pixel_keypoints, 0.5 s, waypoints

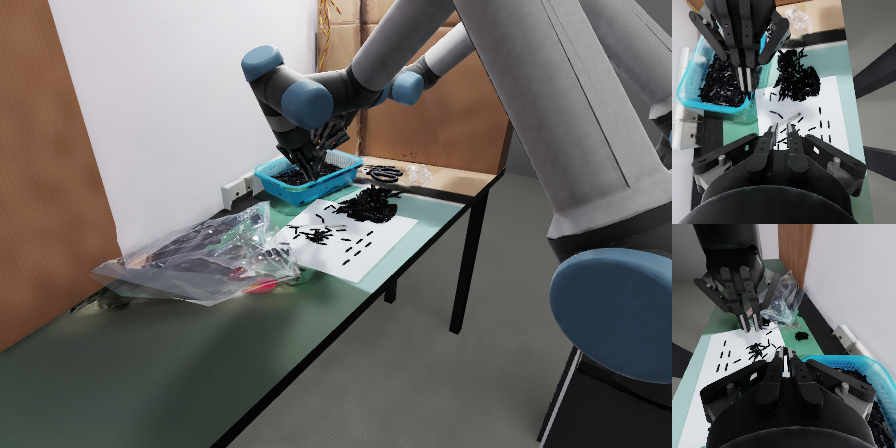R -52 -177 1062, -50 85 -14, -72 -33 60, 5. L -58 -119 975, 27 60 76, 80 30 -52, 15. Camera 549, 0 -86 -50

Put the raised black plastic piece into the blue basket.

R498361582475415608472413605 L495419502505492481494486482
